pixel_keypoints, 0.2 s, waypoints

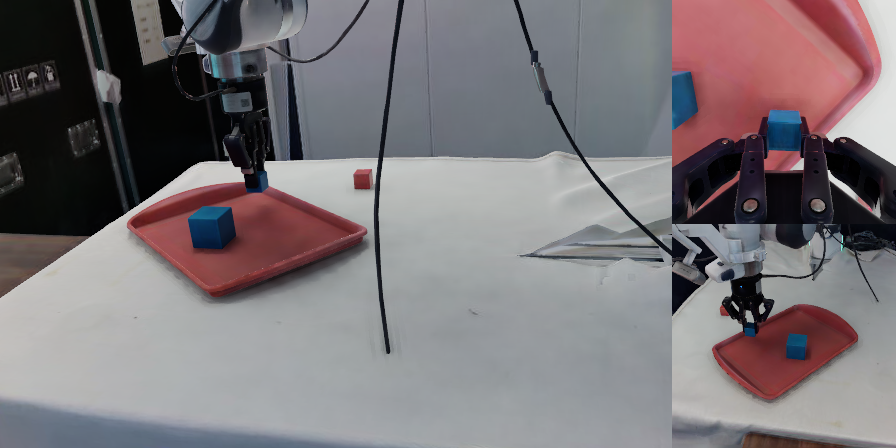R -134 -77 1067, 9 92 37, 28 -38 88, 29. Camera 382, -10 -92 -38

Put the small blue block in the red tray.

R403348504411456516417450492
